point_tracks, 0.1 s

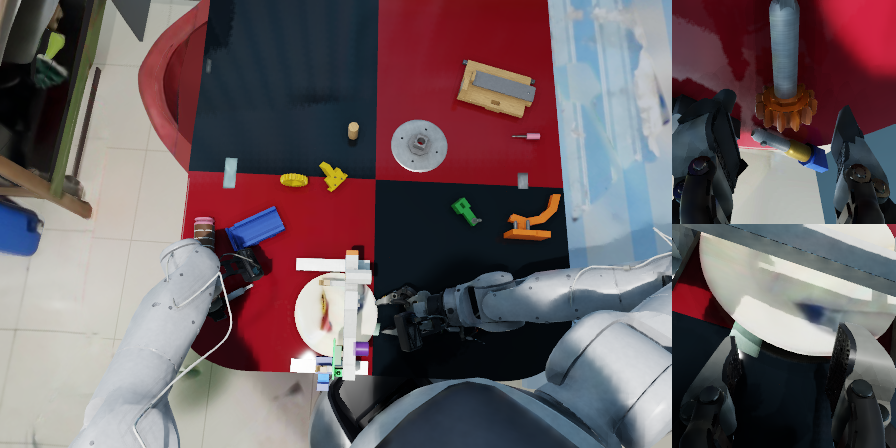R 100 199 931, -86 22 46, -22 -97 4, 58. L -267 176 945, -9 37 92, 51 81 -28, 59. Camera 994, 0 -22 -97
0: (435.3, 308.7, 0.876)
1: (385.9, 333.3, 0.930)
2: (377.7, 297.9, 0.933)
10: (204.8, 291.2, 0.834)
11: (223.1, 319.3, 0.934)
12: (207.5, 288.4, 0.956)

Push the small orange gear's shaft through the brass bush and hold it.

0: (435.3, 308.6, 0.876)
1: (385.9, 333.3, 0.930)
2: (377.7, 298.0, 0.933)
10: (205.8, 291.9, 0.842)
11: (223.9, 319.8, 0.942)
12: (208.4, 289.1, 0.964)
